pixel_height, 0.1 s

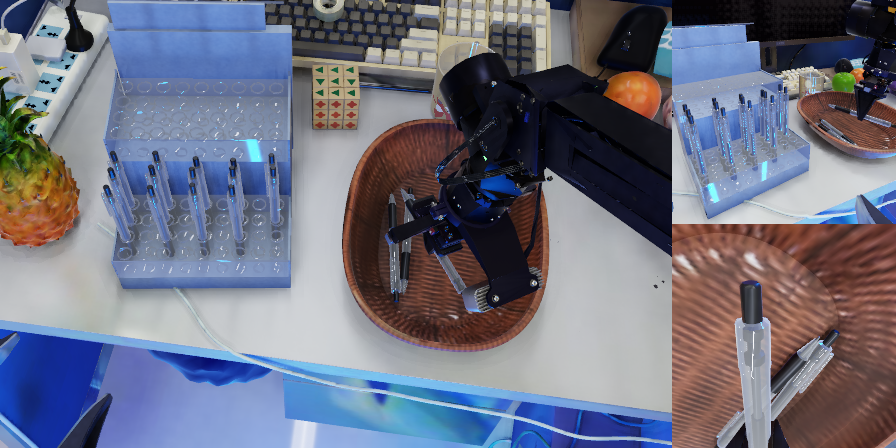R 130 656 413, -21 97 11, -88 -13 -46, 9. L -195 539 211, 52 2 85, 85 1 -52, 88. Camera 724, 3 83 55, 100 -4 0

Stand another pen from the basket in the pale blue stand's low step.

R442217112510483501491 L051376186500500500500
